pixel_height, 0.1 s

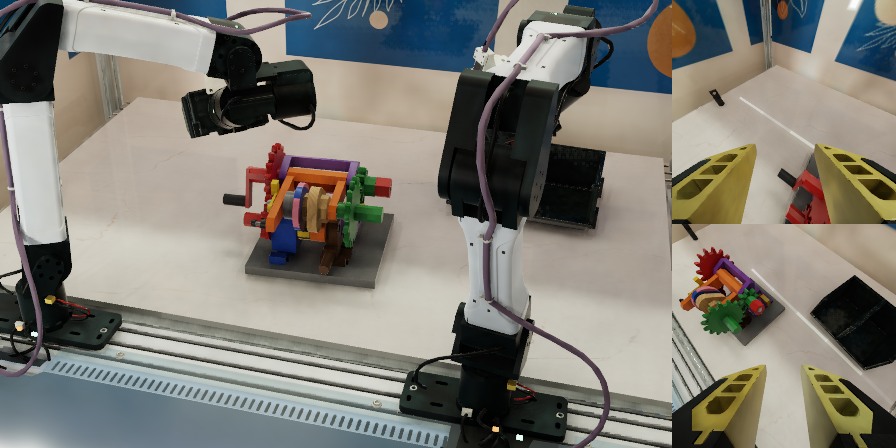R 207 526 1070, -36 75 56, 84 1 54, 33. L -173 532 1193, -28 44 85, 93 -8 35, 56. Camera 756, 0 52 85, 100 0 0

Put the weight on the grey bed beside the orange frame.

R487144230500500500501 L206107218493487504501
